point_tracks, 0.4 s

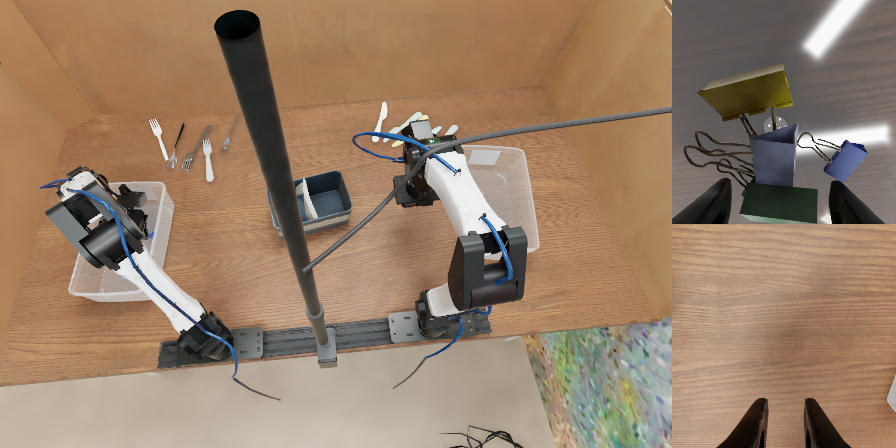R 181 -54 926, 1 32 95, 99 -10 2, 19. L -545 32 1054, 3 47 88, 100 5 -6, 49. Camera 965, -2 -46 -89
0: (421.3, 180.4, 0.812)
1: (403.2, 202.3, 0.926)
2: (419.4, 200.7, 0.927)
10: (113.1, 213.8, 0.948)
11: (149.1, 236.2, 1.051)
12: (124.6, 235.0, 1.056)

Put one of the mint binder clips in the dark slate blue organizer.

0: (421.3, 180.4, 0.813)
1: (403.2, 202.4, 0.926)
2: (419.4, 200.8, 0.927)
10: (112.9, 213.5, 0.947)
11: (147.9, 236.3, 1.050)
12: (125.4, 234.5, 1.055)
